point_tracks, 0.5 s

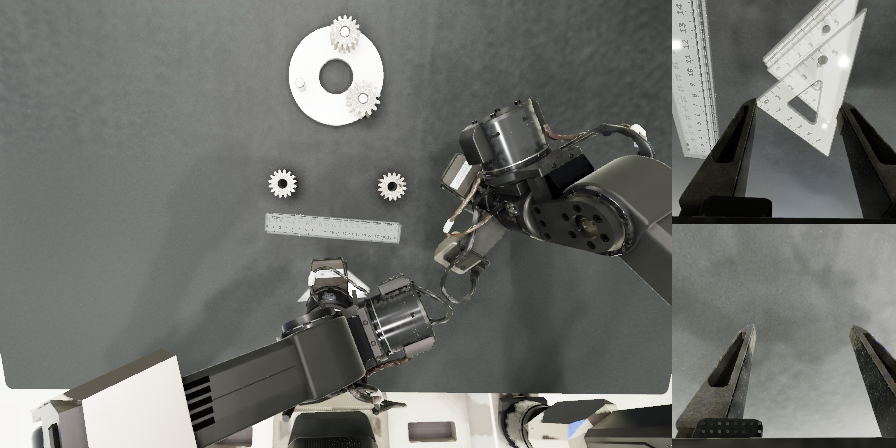R 189 -50 506, 1 -15 99, -86 -50 -6, 65. L -7 90 525, 0 -17 99, 7 98 17, 53. Camera 563, -1 16 -99
0: (507.4, 194.8, 0.387)
1: (493.2, 203.8, 0.508)
2: (443.4, 173.9, 0.503)
10: (330.1, 320.0, 0.407)
11: (332.9, 308.4, 0.532)
12: (329.5, 261.0, 0.519)

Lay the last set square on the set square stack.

0: (508.2, 194.2, 0.386)
1: (493.9, 203.3, 0.507)
2: (444.0, 172.8, 0.502)
10: (336.4, 320.2, 0.414)
11: (337.2, 304.5, 0.538)
12: (334.7, 266.3, 0.528)
